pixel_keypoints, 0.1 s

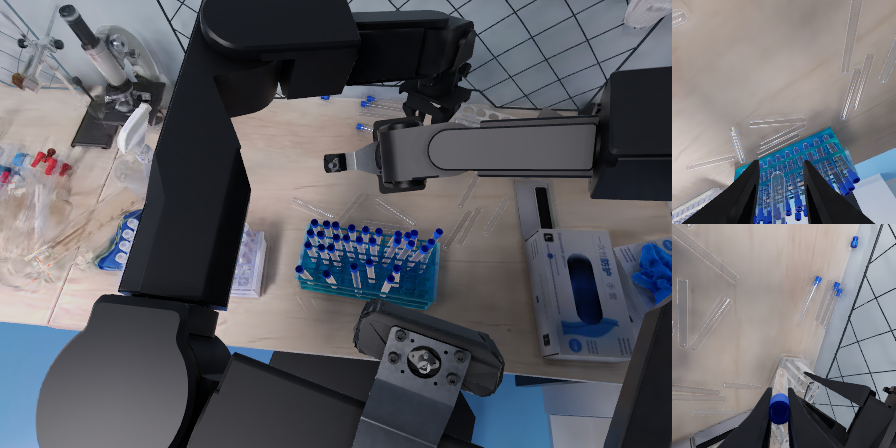R 96 -110 625, 8 -16 98, -11 -98 -15, 11. L 162 -162 695, 0 67 74, 77 47 -42, 31. Base. Camera 722, -4 -42 -91

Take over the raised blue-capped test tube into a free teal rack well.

R566397459555418467555399472 L593262498596366501570349503 B500500500
